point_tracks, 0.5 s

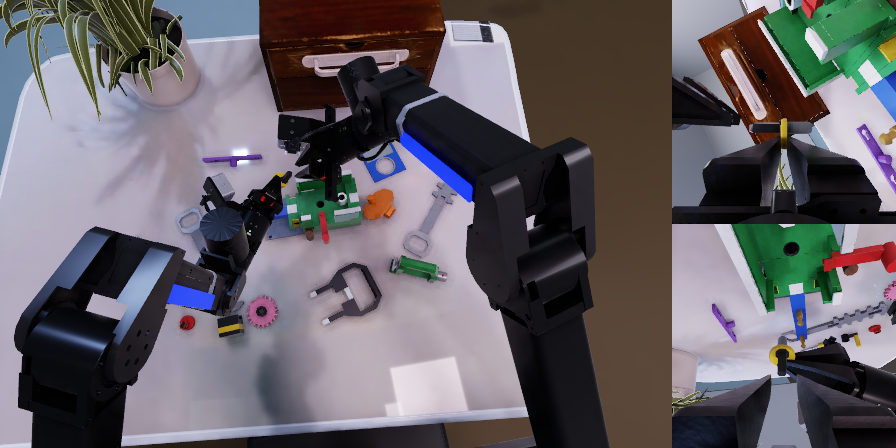R -60 -96 640, -70 27 66, 1 93 -37, 22. L -111 -77 673, 32 -80 51, -48 33 81, 6. Camera 759, -2 -30 -95
0: (350.9, 140.2, 0.560)
1: (301.9, 158.8, 0.648)
2: (301.3, 179.9, 0.632)
10: (247.2, 235.2, 0.611)
11: (273.4, 185.1, 0.683)
12: (278.2, 179.3, 0.662)

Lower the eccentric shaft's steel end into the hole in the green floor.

0: (342.6, 142.2, 0.572)
1: (295.2, 160.9, 0.659)
2: (295.3, 181.8, 0.644)
10: (247.3, 234.5, 0.611)
11: (274.0, 183.8, 0.680)
12: (277.7, 179.2, 0.664)
